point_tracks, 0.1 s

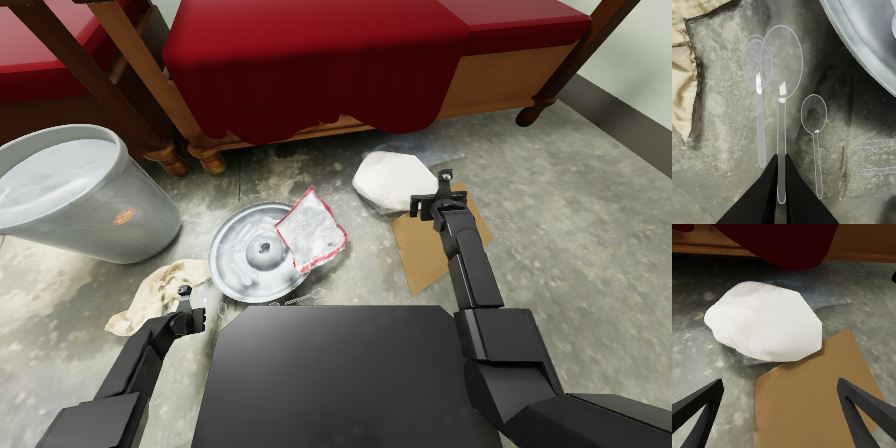R 285 -81 643, 7 -46 88, 99 -7 -11, 99. L -433 308 690, -3 30 95, 98 -16 8, 6. Base. Camera 815, 1 -49 -87
0: (445.9, 213.8, 0.537)
1: (410.1, 198.7, 0.650)
2: (451.2, 195.2, 0.636)
10: (176.5, 325.0, 0.575)
11: (206.1, 318.5, 0.691)
12: (197.8, 320.0, 0.689)
base: (0.000, 0.000, 0.000)

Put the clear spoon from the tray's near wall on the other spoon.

0: (446.0, 213.8, 0.537)
1: (410.1, 198.7, 0.650)
2: (451.2, 195.2, 0.636)
10: (176.9, 324.7, 0.581)
11: (205.3, 318.4, 0.696)
12: (198.9, 319.7, 0.694)
base: (0.000, 0.000, -0.001)
